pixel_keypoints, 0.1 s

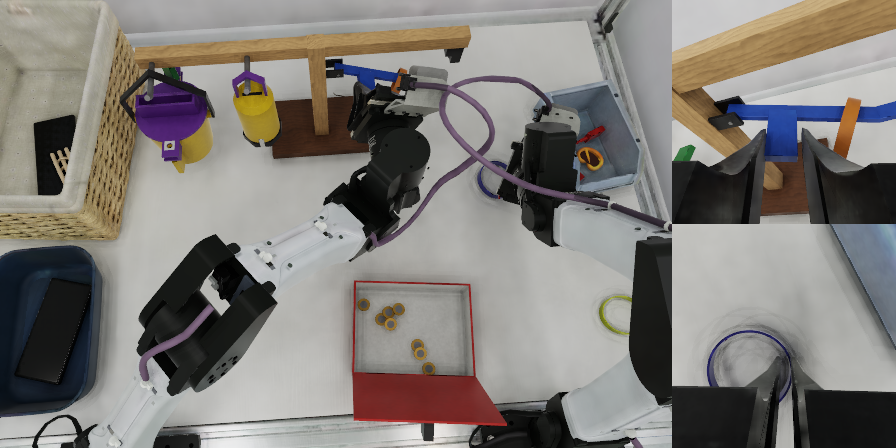R 309 -75 862, 20 -40 89, 96 27 -10, 5. L 49 -199 738, -9 -94 32, 94 2 34, 25. Camera 811, -1 -33 -94

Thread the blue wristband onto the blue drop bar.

R697456451676414457688419459 L543409500539300494527297506
